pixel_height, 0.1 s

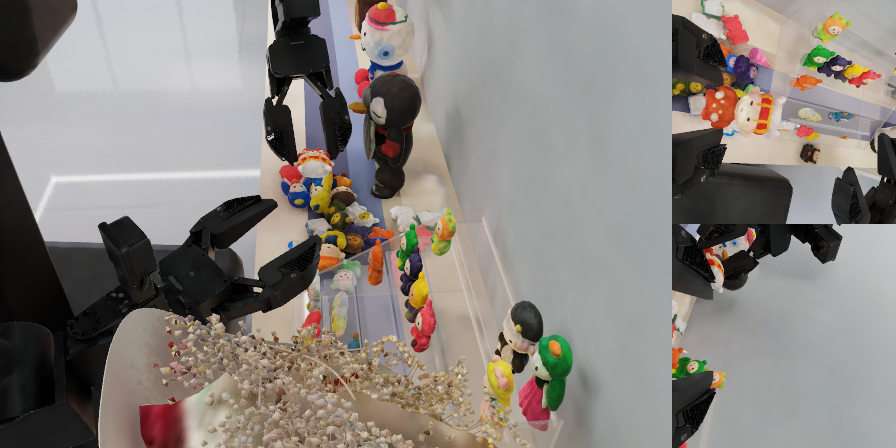R -42 483 559, 74 -15 65, 66 2 -75, 72. L -31 529 747, 16 81 -57, -97 3 -23, 44. Camera 681, 0 66 75, 100 0 0

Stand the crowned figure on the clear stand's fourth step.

R300212198506484495499 L318162160493508500494
